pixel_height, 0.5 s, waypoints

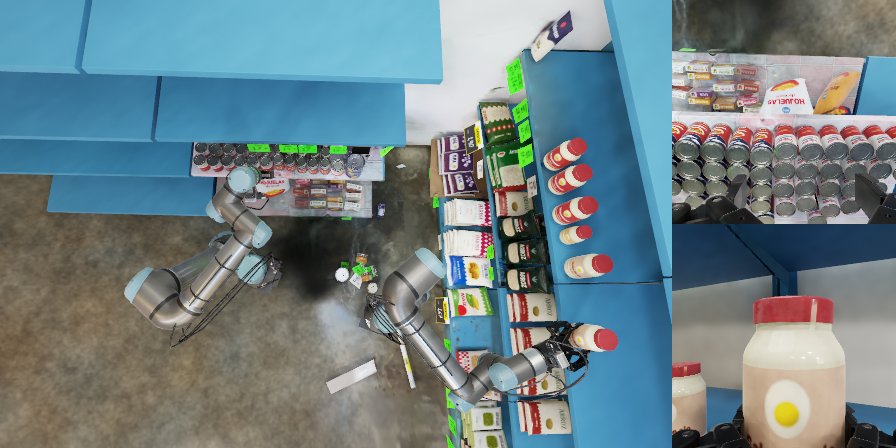R 823 1108 -115, 92 0 38, 38 0 -92, 70. L -251 1337 474, -4 92 39, -100 -2 -4, 87. Camera 1656, 5 98 20, 100 -5 0

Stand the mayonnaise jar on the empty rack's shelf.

R586336548500500500460 L235181319514417513500
